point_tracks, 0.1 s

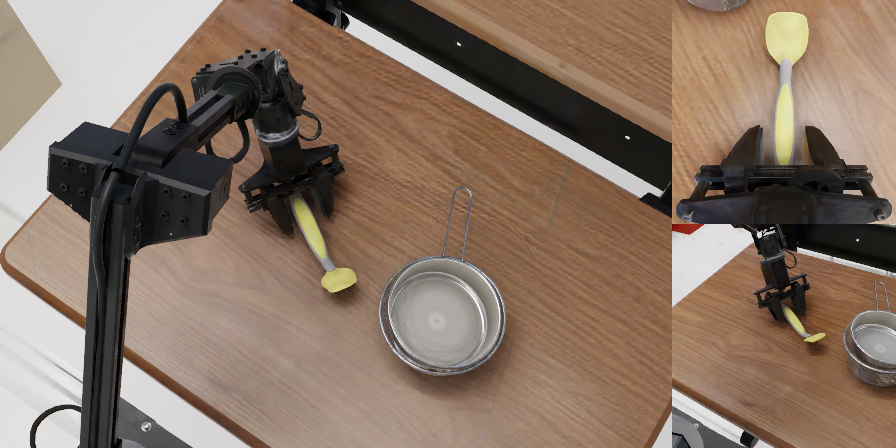R -32 -12 934, 21 75 62, -89 41 -19, 31. Camera 866, 0 -40 -91
0: (271.4, 108.6, 0.859)
1: (326.7, 200.5, 0.939)
2: (278.8, 221.9, 0.929)

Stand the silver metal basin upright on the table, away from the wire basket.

0: (269.9, 93.1, 0.839)
1: (326.6, 188.5, 0.918)
2: (276.1, 210.5, 0.908)
